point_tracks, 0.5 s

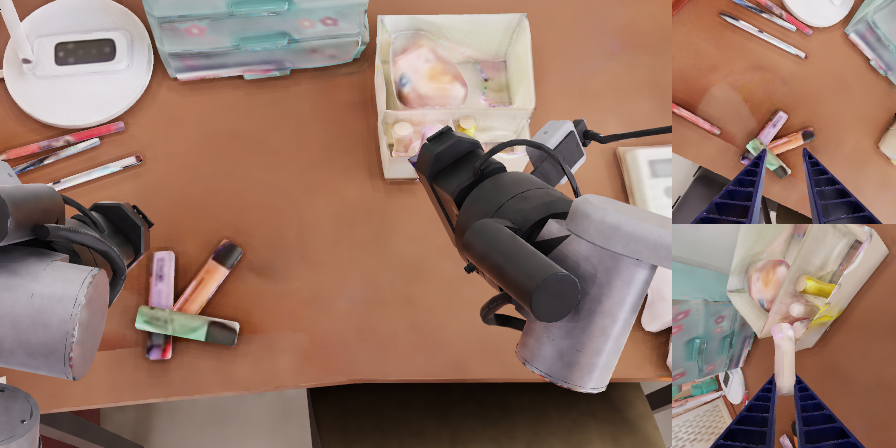R 83 -54 816, -26 -39 88, 45 76 47, 17. L -199 27 764, -2 -10 99, 72 -69 -6, 37. Camera 873, 0 -34 -94
0: (472.1, 215.4, 0.711)
1: (413.7, 152.7, 0.808)
2: (429.3, 182.8, 0.825)
10: (78.7, 276.4, 0.644)
11: (138.1, 232.6, 0.762)
12: (93.9, 276.0, 0.765)

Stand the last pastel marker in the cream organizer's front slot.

0: (492.1, 178.4, 0.705)
1: (451.4, 129.0, 0.811)
2: (440.4, 150.6, 0.817)
10: (116.9, 276.1, 0.703)
11: (138.0, 279.7, 0.825)
12: (123.0, 335.2, 0.807)
